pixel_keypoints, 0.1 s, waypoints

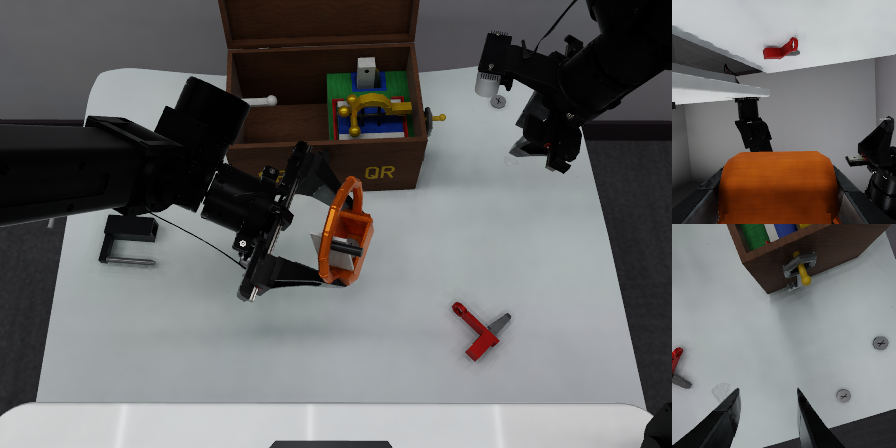R 211 -99 653, -33 35 88, 31 -84 45, 39. L 9 23 578, 89 40 21, 31 -88 36, 72. Camera 691, 0 -43 -90

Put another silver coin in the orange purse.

R769268558700391553711332553 L399460501520482498496589504
